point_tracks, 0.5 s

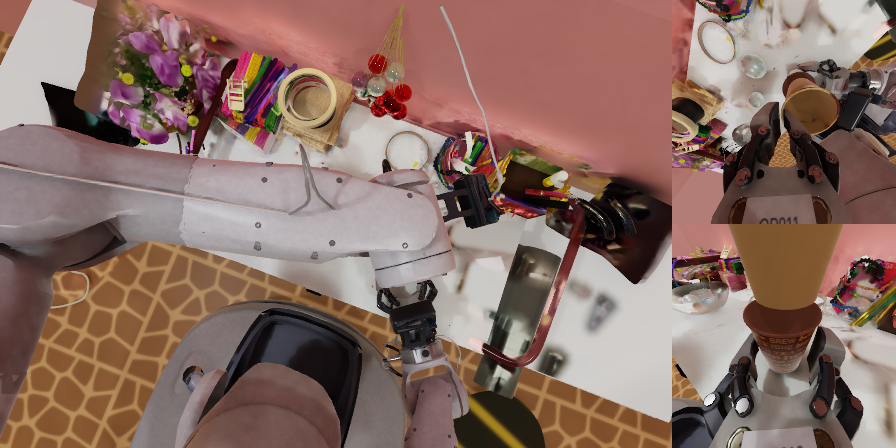R 110 68 807, -24 -96 13, 97 -24 3, 70. L 102 17 668, 16 5 99, 29 95 -10, 3. Camera 855, 0 -11 -99
0: (414.6, 327.5, 0.792)
1: (372.9, 267.6, 0.806)
2: (421.1, 255.5, 0.808)
10: (403.5, 232.9, 0.550)
11: (406.9, 242.6, 0.667)
12: (402.2, 227.9, 0.669)

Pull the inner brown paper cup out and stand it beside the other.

0: (414.7, 327.5, 0.792)
1: (369.2, 268.5, 0.806)
2: (424.9, 254.5, 0.809)
10: (395.0, 233.0, 0.550)
11: (399.6, 241.8, 0.667)
12: (395.5, 229.0, 0.669)
